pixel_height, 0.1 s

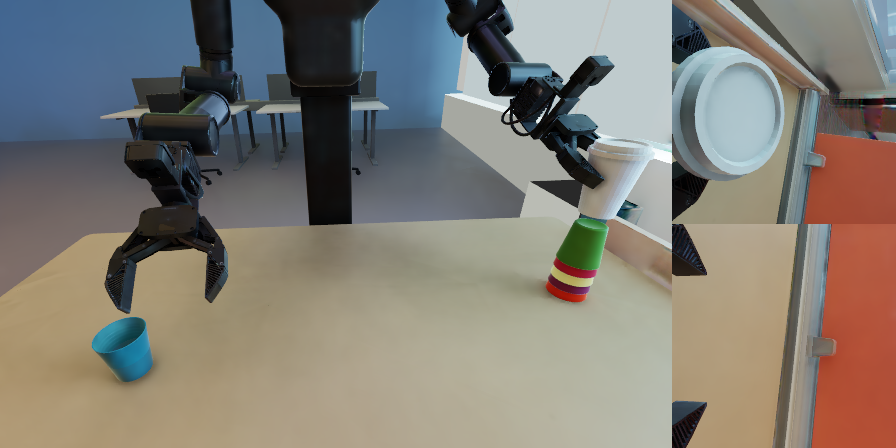R -234 293 315, 14 57 -81, -98 -2 -19, 103. L 507 204 545, 24 50 -83, -96 0 -28, 78. Camera 466, -1 45 89, 100 3 0

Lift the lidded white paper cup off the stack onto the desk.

L608180263500501500489
